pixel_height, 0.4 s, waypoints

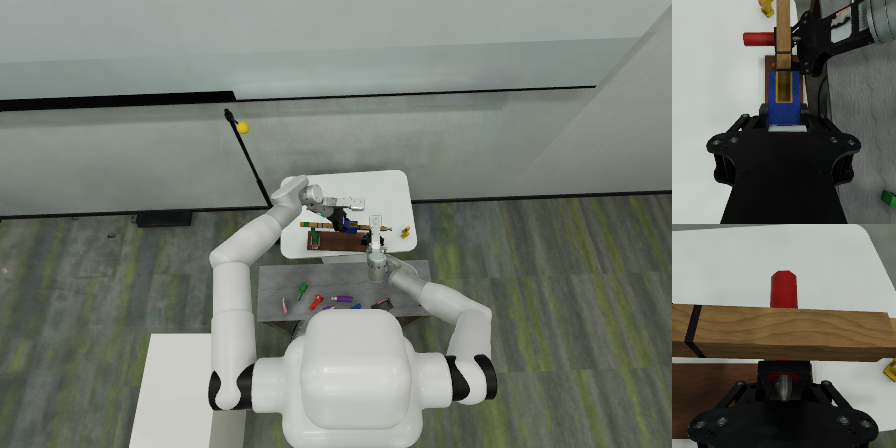R 121 1275 468, 3 71 70, 100 0 -4, 24. L 15 1165 475, 47 88 -2, -5 0 -100, 30. Camera 1368, -2 93 38, 100 2 0

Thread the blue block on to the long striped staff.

R372236092500500500476 L344225196499499493489
